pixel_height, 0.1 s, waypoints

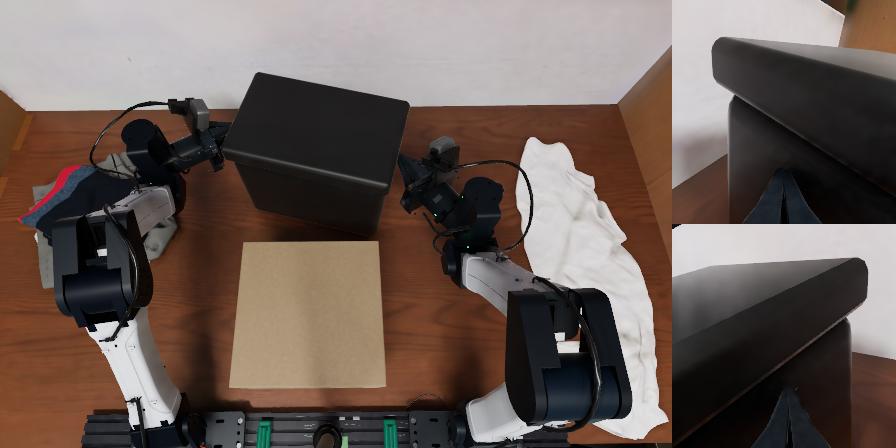R 121 609 401, -56 8 82, 82 21 54, 0. L -195 619 488, 86 0 51, 51 -13 -85, 0. Camera 813, -1 91 41, 100 1 0

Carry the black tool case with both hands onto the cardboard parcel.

R402157214500502500500 L240123215501496500500
